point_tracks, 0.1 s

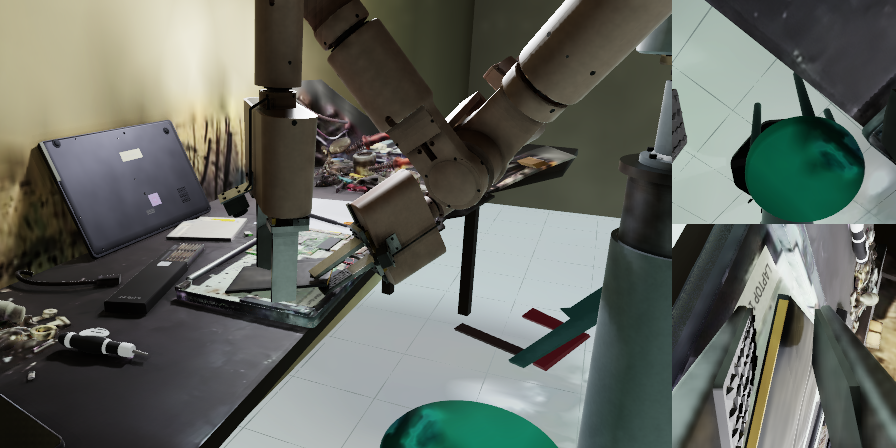R -17 79 817, -82 53 -19, -42 -80 -43, 22. L -68 53 626, -5 94 33, -29 -33 90, 82. Camera 364, 0 -95 -31
0: (390.5, 234.0, 0.840)
1: (330.1, 289.4, 0.826)
2: (317.7, 267.5, 0.808)
10: (276.7, 166.6, 0.587)
11: (266.9, 254.8, 0.672)
12: (284.6, 292.0, 0.581)

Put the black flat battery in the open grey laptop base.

0: (395.7, 231.2, 0.838)
1: (335.8, 287.2, 0.826)
2: (323.3, 265.4, 0.807)
10: (276.7, 166.6, 0.587)
11: (266.9, 254.9, 0.672)
12: (284.4, 291.8, 0.581)
